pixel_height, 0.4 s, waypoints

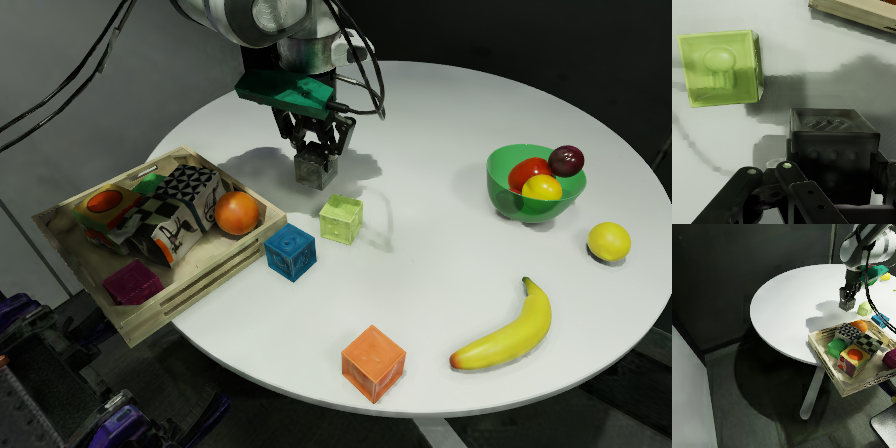R -46 409 589, -2 100 1, -88 -2 48, 49. Camera 492, -2 69 73, 100 3 0

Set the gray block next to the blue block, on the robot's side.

R290168119499505498460
